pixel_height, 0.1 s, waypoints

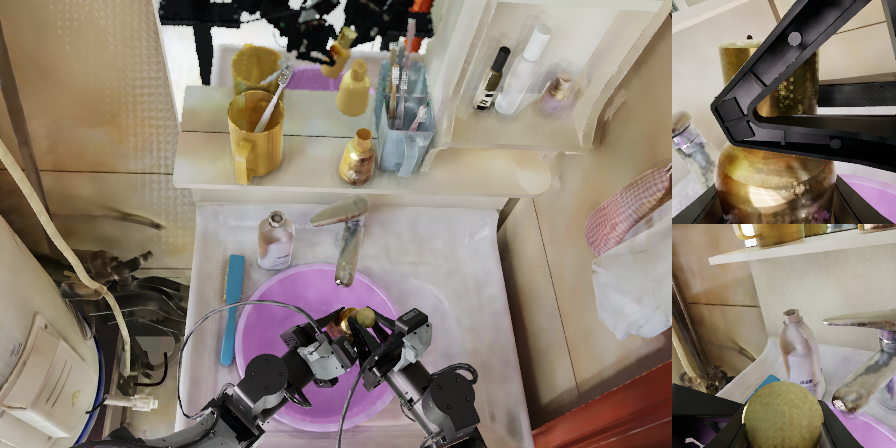R 111 834 322, -59 3 81, 80 18 57, 30. L 91 880 330, 72 7 69, 62 38 -68, 46. Camera 1058, 7 86 50, 100 -9 0

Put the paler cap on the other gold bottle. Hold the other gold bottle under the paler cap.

R360320217499499499487 L346325178500500500489
